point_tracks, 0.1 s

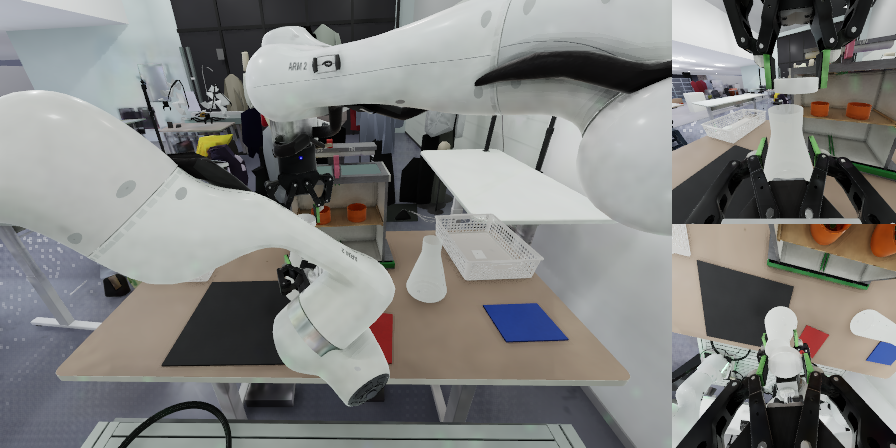R -71 -9 622, 3 88 47, 95 -17 25, 52. L -81 75 666, -37 -46 80, 93 -21 31, 64. Camera 547, -4 -88 -47
0: (298.4, 166.5, 0.565)
1: (287.5, 222.5, 0.613)
2: (319.5, 217.1, 0.630)
10: (318.1, 288.7, 0.569)
11: (318.4, 251.5, 0.679)
12: (284.2, 260.1, 0.652)

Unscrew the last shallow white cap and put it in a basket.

0: (323.5, 159.2, 0.573)
1: (318.4, 213.0, 0.628)
2: (332.6, 211.6, 0.633)
10: (307.8, 285.7, 0.588)
11: (296.9, 253.2, 0.690)
12: (279.7, 258.5, 0.672)
